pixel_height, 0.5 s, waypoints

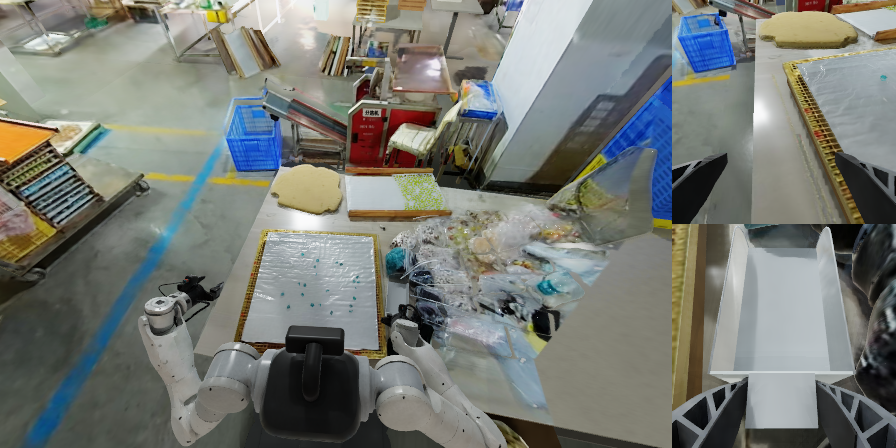R 282 1175 423, 11 81 57, 98 0 -19, 42. L -473 996 500, 24 58 78, 95 0 -30, 80. Camera 1216, 1 78 63, 100 -2 0

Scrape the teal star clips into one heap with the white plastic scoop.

R397318058499499500458 L212282220500500500500
